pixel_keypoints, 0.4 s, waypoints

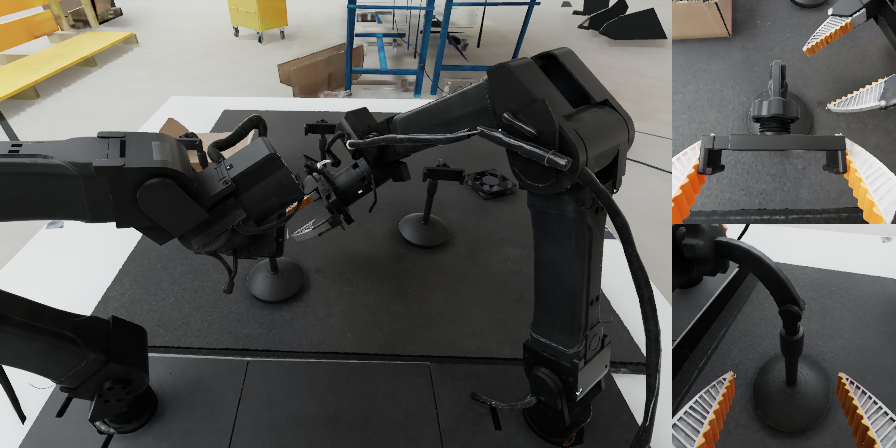R -68 -4 636, -83 54 16, -25 -61 75, 66. L -124 13 541, 4 7 100, 100 4 -4, 73. Camera 561, 0 -76 -65

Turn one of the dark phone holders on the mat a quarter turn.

R486448539443532525428498499 L389507502442517502392514502
